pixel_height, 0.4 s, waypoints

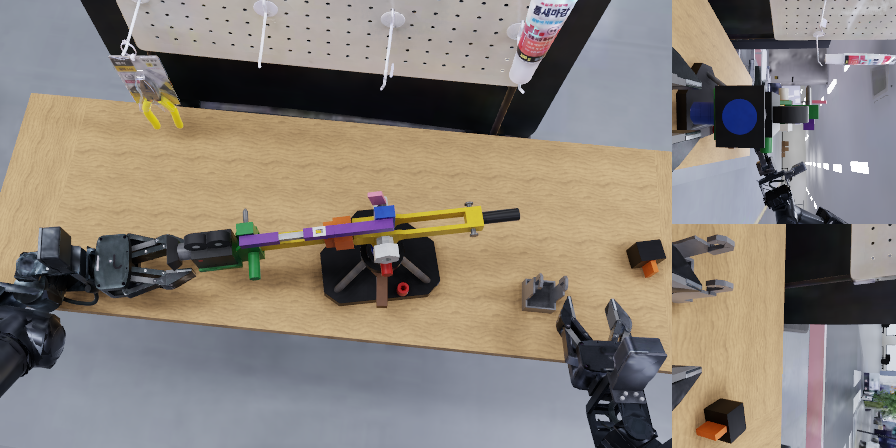R 371 970 243, 5 37 93, 100 1 -5, 57. L -219 934 304, 100 -5 7, 7 1 -100, 32. Camera 1164, 0 93 36, 100 0 0

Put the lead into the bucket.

R630298198507493498501 L185261231500500500501
